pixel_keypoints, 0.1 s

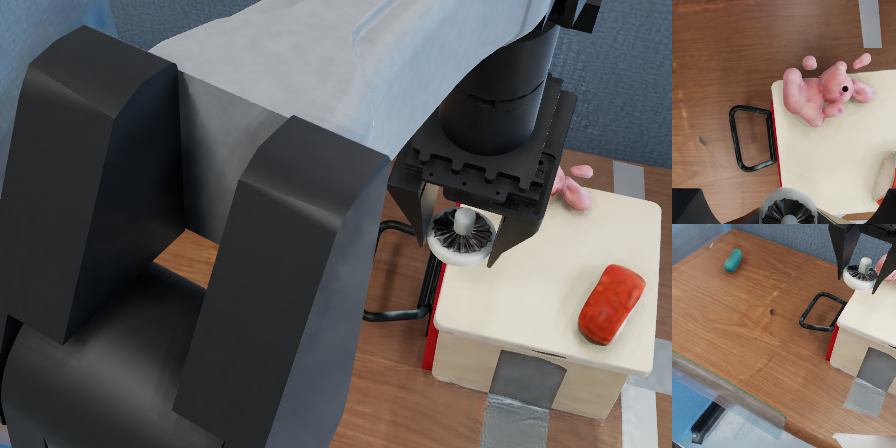R 81 12 562, 7 45 89, 94 28 -21, 43. Camera 610, 0 -59 -81

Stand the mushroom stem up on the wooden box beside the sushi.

R683441518626550513697580519
